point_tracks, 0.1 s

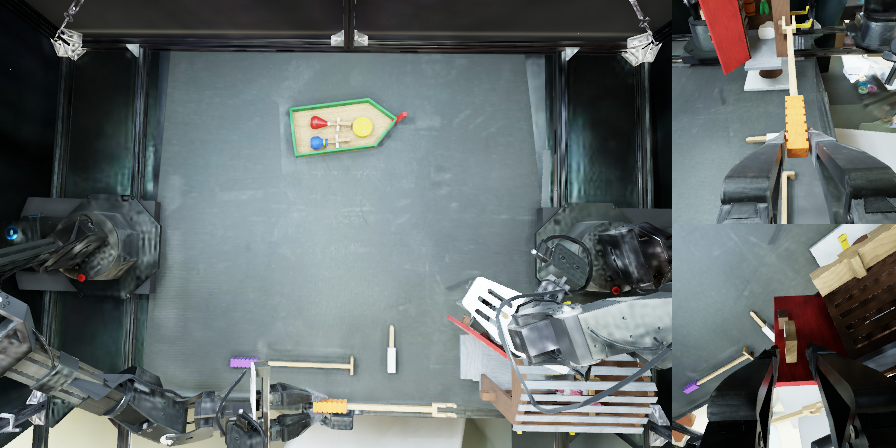R 220 146 623, -3 15 99, 81 58 -6, 20. L -24 287 673, 97 1 23, 0 100 -6, 16. Camera 870, -2 -7 -100
0: (524.3, 331.1, 0.504)
1: (474.4, 315.1, 0.624)
2: (497.2, 331.5, 0.621)
10: (243.6, 411.6, 0.646)
11: (321.1, 416.4, 0.672)
12: (321.1, 393.3, 0.675)

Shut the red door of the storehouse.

0: (522.4, 330.6, 0.508)
1: (473.2, 314.9, 0.628)
2: (495.6, 331.0, 0.626)
10: (241.9, 419.9, 0.639)
11: (320.1, 420.8, 0.666)
12: (320.3, 407.7, 0.668)
